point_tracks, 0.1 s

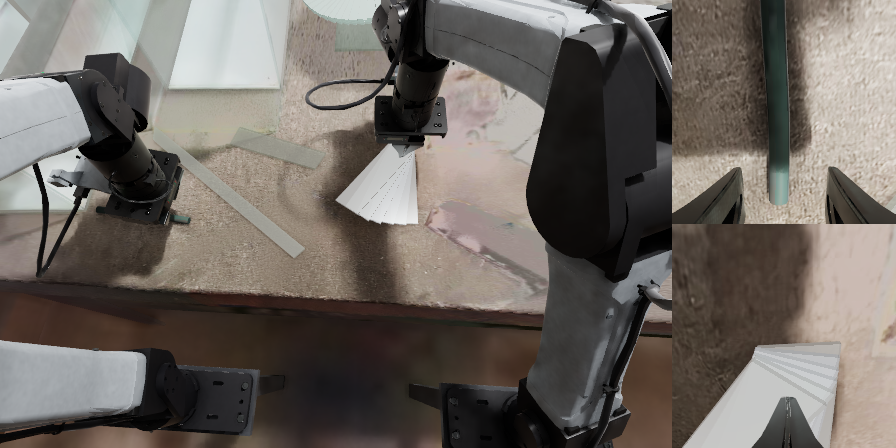R 109 -125 583, 2 38 92, 100 3 -4, 0. L -268 -25 545, -14 34 93, 14 -92 36, 41. Camera 525, -3 -39 -92
0: (414.7, 97.7, 0.472)
1: (395.4, 149.0, 0.583)
2: (407.5, 149.3, 0.582)
10: (133.3, 170.8, 0.433)
11: (170.1, 190.9, 0.556)
12: (157.6, 226.3, 0.534)

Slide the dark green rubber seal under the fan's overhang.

0: (414.5, 102.1, 0.475)
1: (395.8, 153.2, 0.586)
2: (407.8, 153.4, 0.585)
10: (139.3, 175.9, 0.444)
11: (174.0, 196.3, 0.566)
12: (161.8, 230.5, 0.543)
